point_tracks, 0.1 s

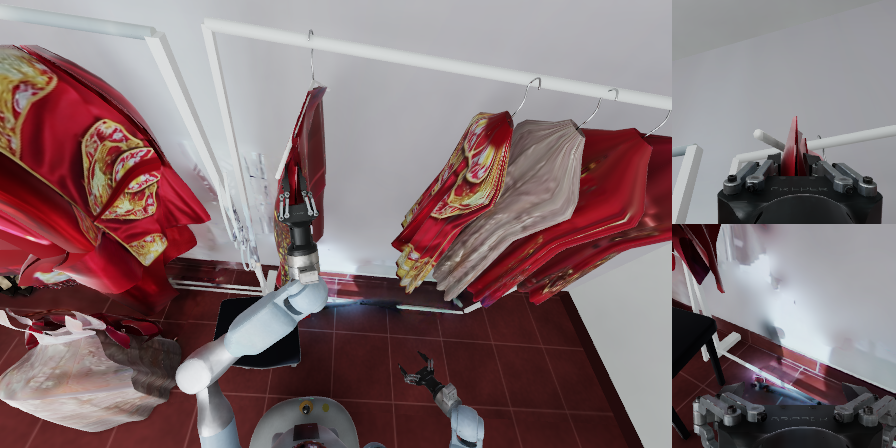R 309 576 1087, -44 -31 84, 88 -34 34, 104. L -95 -121 546, -9 -97 -21, 96 -14 24, 25. Camera 1922, 11 -55 -83
0: (428.1, 379.8, 0.986)
1: (395.9, 364.4, 1.066)
2: (418.2, 349.6, 1.108)
10: (299.1, 222.0, 0.572)
11: (302.5, 167.4, 0.552)
12: (281.8, 169.3, 0.541)

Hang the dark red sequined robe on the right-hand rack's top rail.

10: (301.1, 222.9, 0.581)
11: (299.2, 169.8, 0.560)
12: (290.2, 170.6, 0.555)
